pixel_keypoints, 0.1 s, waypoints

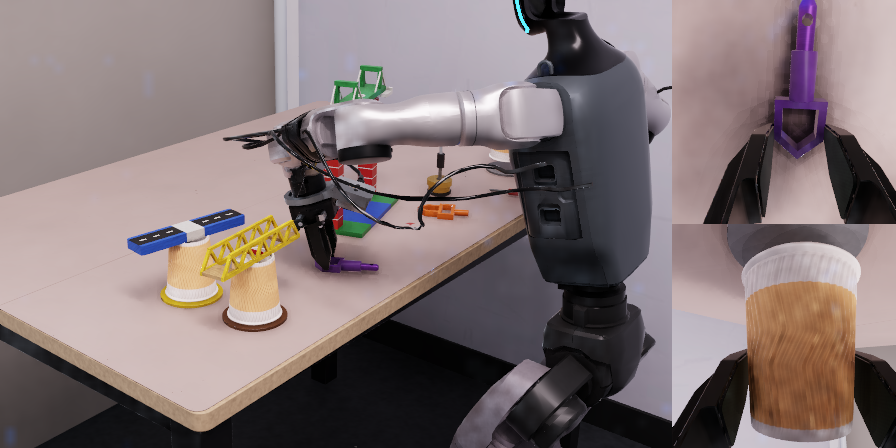R 324 -174 1765, -16 32 93, -98 6 -19, 59. L -12 48 1355, 24 91 33, -19 37 -91, 31. Camera 564, 1 -93 -37

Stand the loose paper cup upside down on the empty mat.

R696332503692372503655375503 L471433501489558504494541496
